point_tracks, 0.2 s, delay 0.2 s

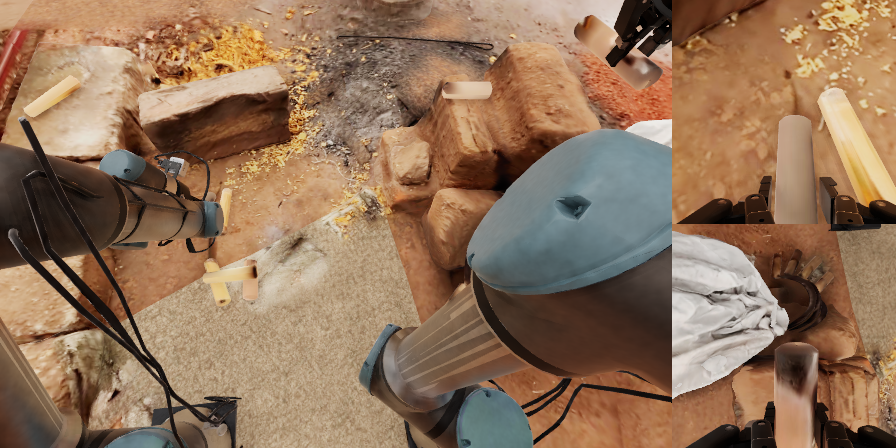R 441 -254 483, -5 46 89, -100 2 -6, 33. L -394 -43 930, 11 23 97, 96 24 -17, 42. Camera 841, 5 -46 -89
0: (715.4, -38.4, 0.376)
1: (644.0, 56.2, 0.484)
2: (611.3, 55.6, 0.481)
10: (176.1, 196.4, 0.814)
11: (210.1, 211.8, 0.925)
12: (191.1, 206.9, 0.935)

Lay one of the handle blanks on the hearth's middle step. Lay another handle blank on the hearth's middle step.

0: (715.4, -38.3, 0.376)
1: (634.1, 56.1, 0.483)
2: (621.4, 55.9, 0.482)
10: (174.2, 194.2, 0.804)
11: (202.3, 208.6, 0.918)
12: (196.1, 207.0, 0.921)
